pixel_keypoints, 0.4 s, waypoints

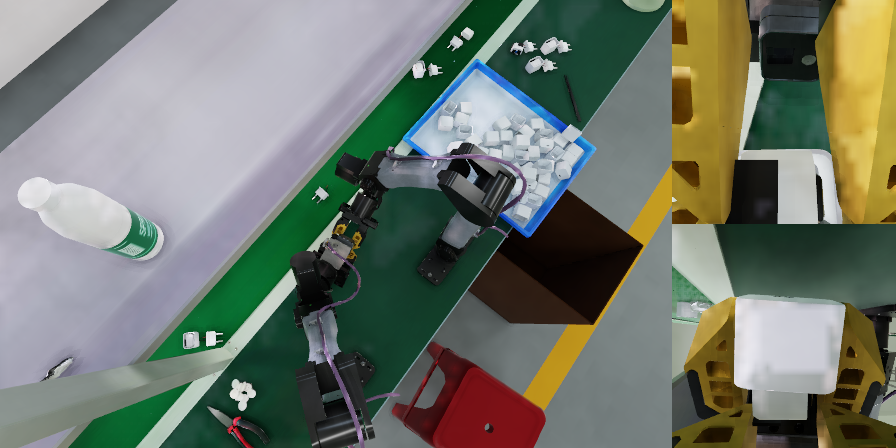R 20 48 931, -45 87 21, 88 48 -6, 23. L 14 65 970, 41 -55 73, 87 47 -14, 38. Camera 1001, 0 -26 -96

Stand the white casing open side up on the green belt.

R530467515502525516514535516 L485583501513544502497531501
